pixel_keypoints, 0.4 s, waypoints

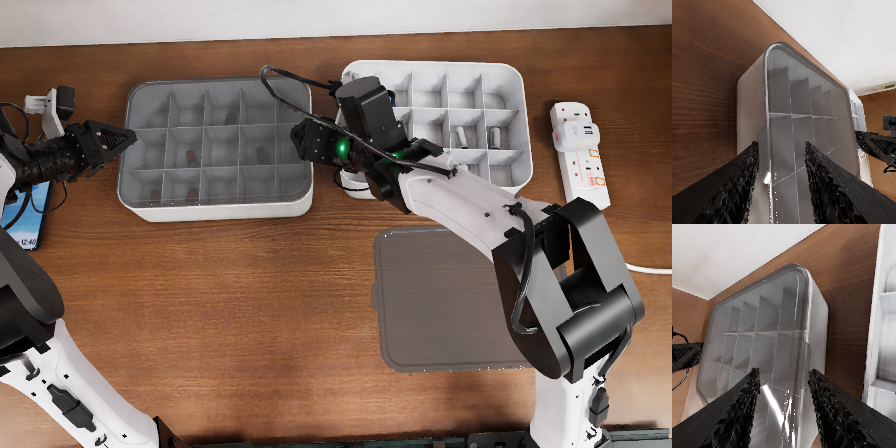R -44 -137 793, -59 -27 76, 77 9 63, 43. L -342 -133 807, 62 -35 70, 68 -21 -70, 43. Camera 793, -1 -36 -93

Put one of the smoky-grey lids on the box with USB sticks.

R526387502464361505498376506 L208406494291363492276385497
